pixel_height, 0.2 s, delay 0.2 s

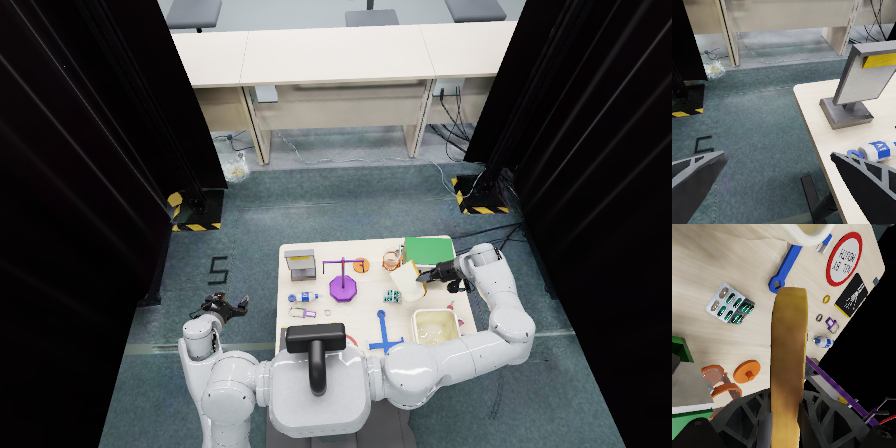R 283 1191 562, -74 67 7, -60 -61 -51, 17. L -383 1187 489, 15 61 78, 98 -1 -18, 79. Camera 1414, -1 83 56, 100 2 0

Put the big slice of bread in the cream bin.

R420280260474489468483
